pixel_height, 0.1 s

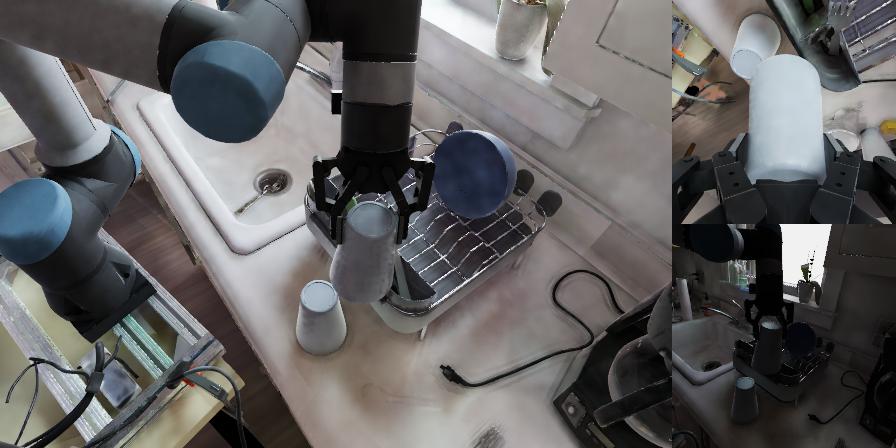R 40 397 291, -2 88 -47, 100 4 3, 63. Camera 683, 0 79 61, 100 0 0

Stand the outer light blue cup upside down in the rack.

R444208302494531487460
